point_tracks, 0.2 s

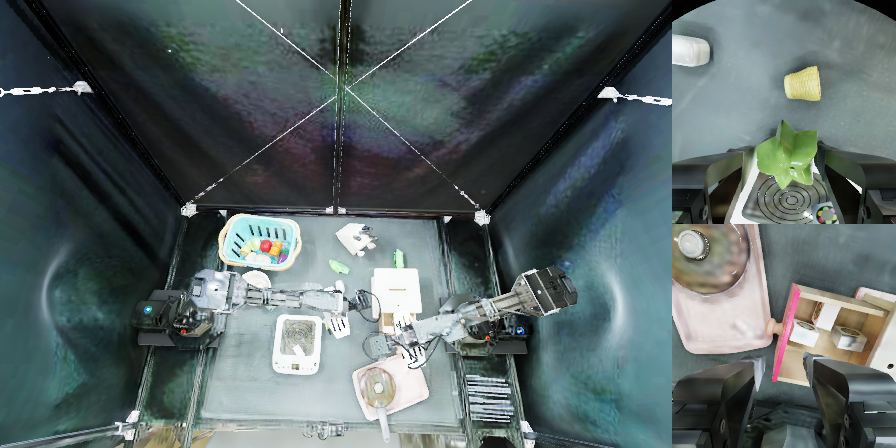R 204 358 1016, -3 44 90, -23 -88 42, 30. L -21 310 1098, -8 43 90, 34 86 -39, 47. Camera 1220, 2 -44 -90
0: (413.2, 337.5, 0.908)
1: (406.4, 351.7, 1.005)
2: (401.2, 334.5, 1.026)
10: (332.0, 311.9, 0.990)
11: (333.1, 329.3, 1.085)
12: (326.2, 309.5, 1.111)

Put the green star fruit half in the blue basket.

0: (413.2, 337.4, 0.908)
1: (406.4, 351.6, 1.005)
2: (401.2, 334.5, 1.026)
10: (322.1, 294.3, 0.936)
11: (323.7, 306.9, 1.040)
12: (321.1, 300.6, 1.048)
